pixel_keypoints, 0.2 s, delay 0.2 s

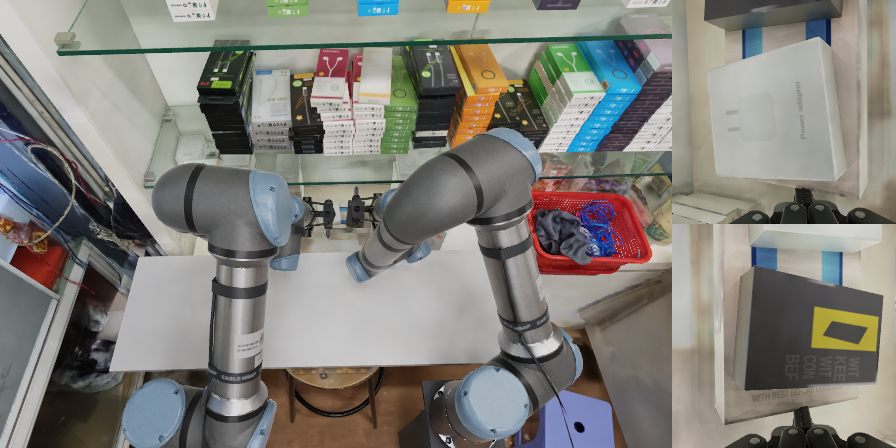R 121 -26 1299, -10 9 99, 1 -100 9, 0. L -79 -16 1299, 13 7 99, -1 100 -7, 0. Camera 1127, -1 -54 -84

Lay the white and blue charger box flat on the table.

R542491461535501464535492464 L465497460474506464474496464
